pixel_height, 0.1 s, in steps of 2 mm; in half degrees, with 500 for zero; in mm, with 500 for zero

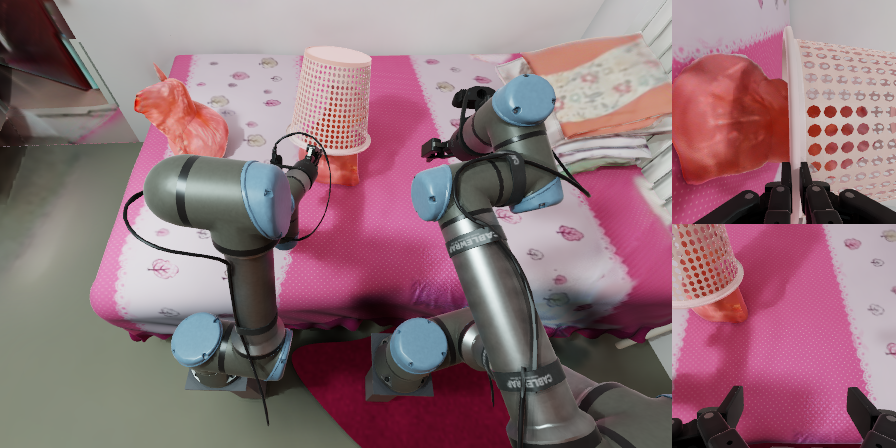R 278 559 560, 0 87 50, 100 2 -4, 88. L -35 752 770, 28 28 92, 8 -96 26, 9. Camera 1527, 2 83 55, 100 -3 0

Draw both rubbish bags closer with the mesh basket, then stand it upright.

L317139414505498499491
